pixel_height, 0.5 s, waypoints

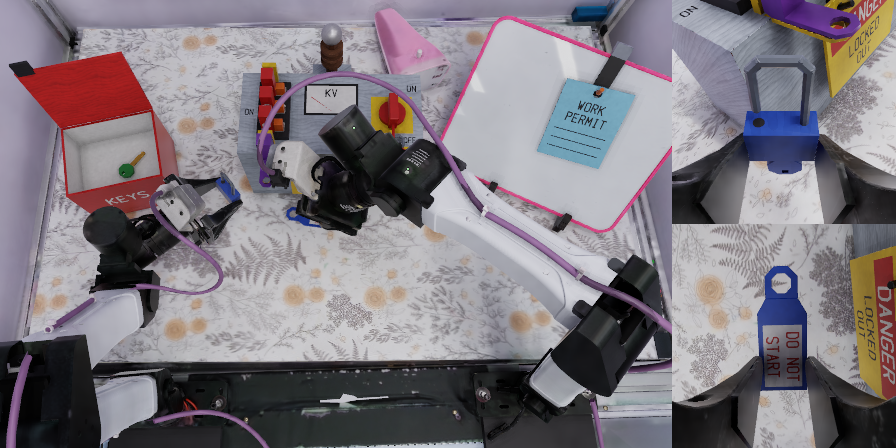R -13 723 251, -59 80 8, 16 3 99, 33. L -179 756 299, 75 9 66, 64 18 -75, 42. Camera 893, 0 95 31, 100 0 0

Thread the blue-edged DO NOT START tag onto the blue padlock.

R316203188504503505489 L256223131492530486489
